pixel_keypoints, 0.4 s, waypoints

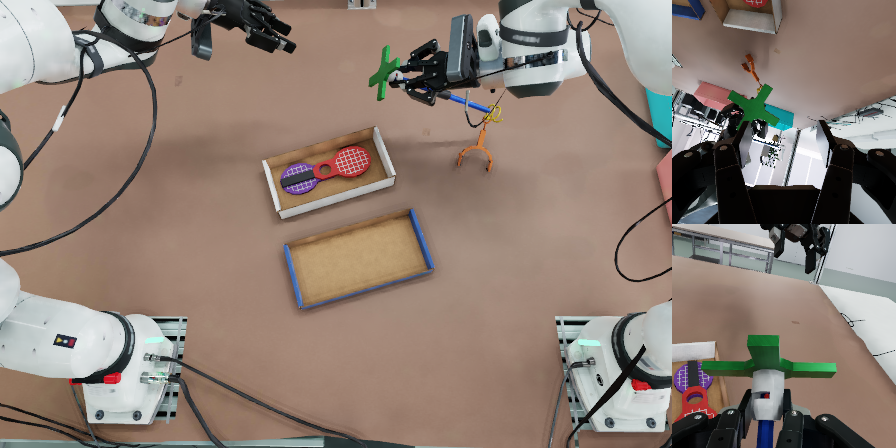R 128 -312 954, -87 -4 49, 12 -99 12, 28. L -95 -374 904, 80 21 57, -20 -80 57, 62. Camera 1036, -4 -33 -94

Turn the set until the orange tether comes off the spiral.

R607254505551271505553258501 L399181500450206502456243498
